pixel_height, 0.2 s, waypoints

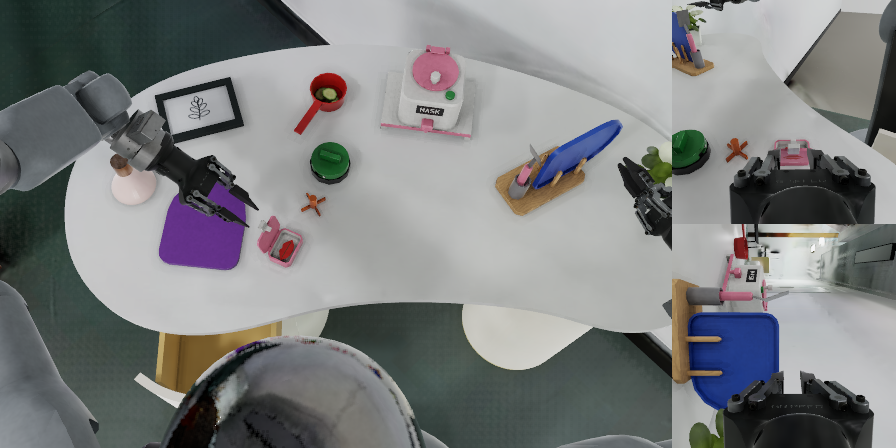R 463 970 508, -49 -1 87, 0 -100 -1, 19. L -147 1052 459, 75 57 -35, -43 1 -90, 33. Camera 1143, 0 92 39, 100 0 0

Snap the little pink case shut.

R625166173500500500501 L249216089500500500501
